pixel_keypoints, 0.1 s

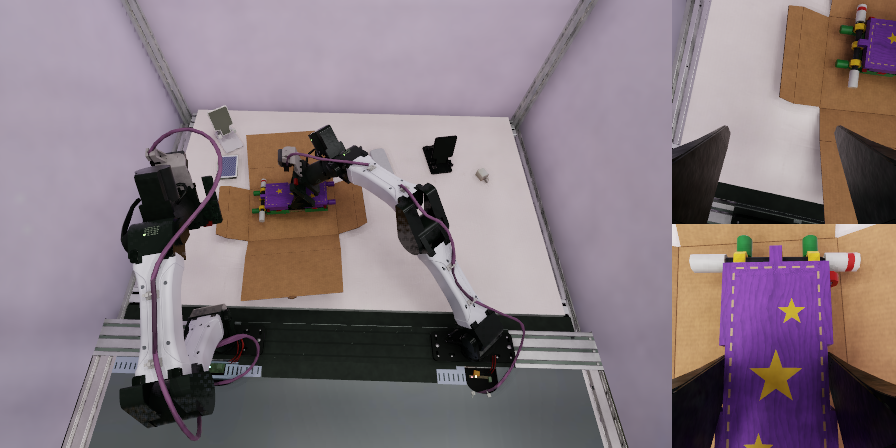R -125 -87 1048, -84 32 43, -7 -86 51, 75. L -320 -29 820, -15 -35 93, 98 -17 9, 86. Camera 930, 0 -49 -87

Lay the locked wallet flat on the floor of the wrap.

R489435500455471506455448486 L347509500384475500334486499
